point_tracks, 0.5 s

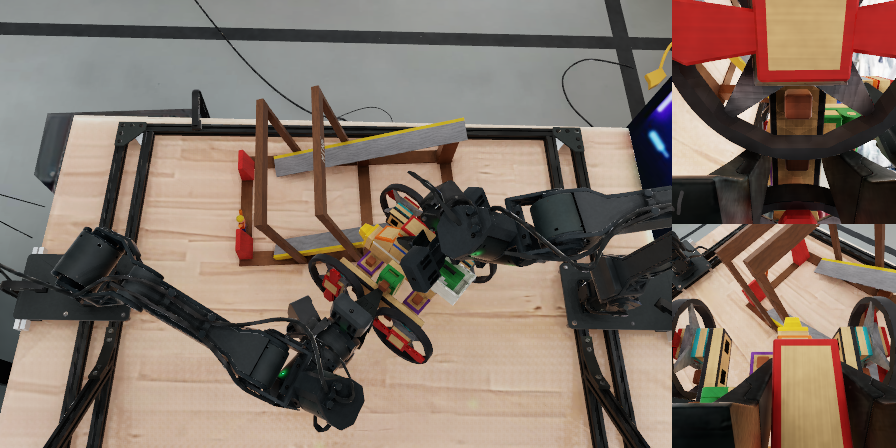R 113 17 830, -63 -5 78, 64 -59 48, 31. L 58 118 843, 64 -60 49, 14 -53 -84, 31. Camera 1029, 1 -40 -92
0: (476.5, 241.1, 0.737)
1: (400.8, 245.2, 0.818)
2: (420.4, 224.9, 0.843)
10: (323.0, 356.7, 0.785)
11: (377.3, 293.8, 0.822)
12: (370.6, 307.5, 0.865)

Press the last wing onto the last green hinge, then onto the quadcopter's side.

0: (476.5, 241.0, 0.737)
1: (404.6, 241.4, 0.823)
2: (416.8, 228.6, 0.838)
10: (325.2, 352.0, 0.788)
11: (378.3, 292.7, 0.833)
12: (374.1, 301.5, 0.860)
